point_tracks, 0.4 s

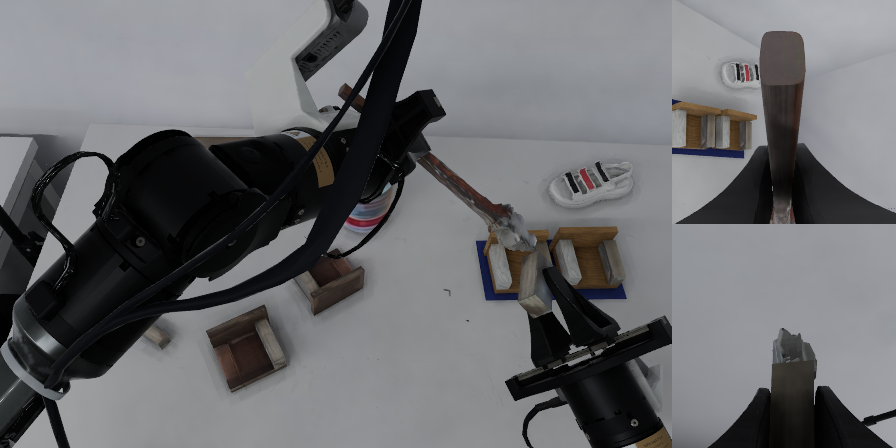R 180 55 517, -41 -87 27, -64 48 60, 16. L 57 -60 478, 61 -23 76, 64 -43 -64, 7. Camera 762, 0 -56 -83
0: (618.5, 421.4, 0.485)
1: (562.7, 279.0, 0.506)
2: (527.2, 296.4, 0.528)
10: (311.4, 173.0, 0.387)
11: (419.8, 139.6, 0.469)
12: (395.6, 156.8, 0.487)

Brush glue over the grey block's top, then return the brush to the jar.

0: (619.6, 417.7, 0.488)
1: (557.8, 279.9, 0.516)
2: (538.1, 289.5, 0.528)
10: (309.3, 197.0, 0.372)
11: (419.6, 168.2, 0.457)
12: (400.3, 181.0, 0.470)
